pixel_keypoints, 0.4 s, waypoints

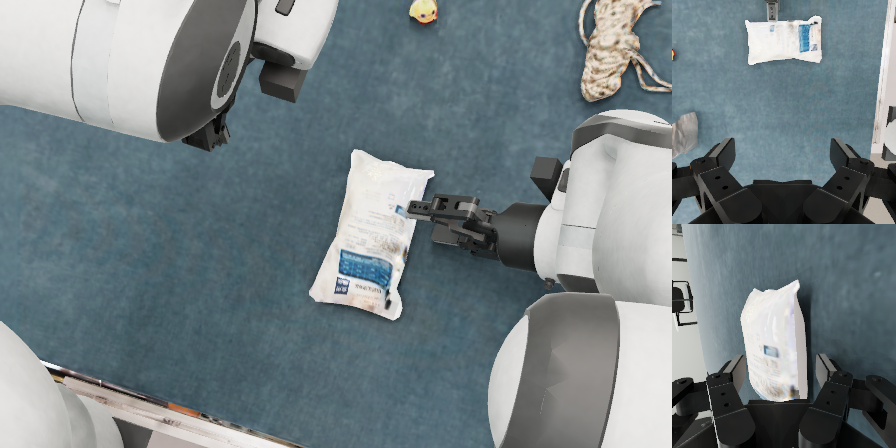R 114 -2 1003, -77 -13 62, 53 41 74, 62. L -87 -118 726, 0 24 97, -33 92 -23, 85. Camera 1022, 0 -24 -97

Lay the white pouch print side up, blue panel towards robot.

R718526465601478451636528474 L380197499378381498422216500
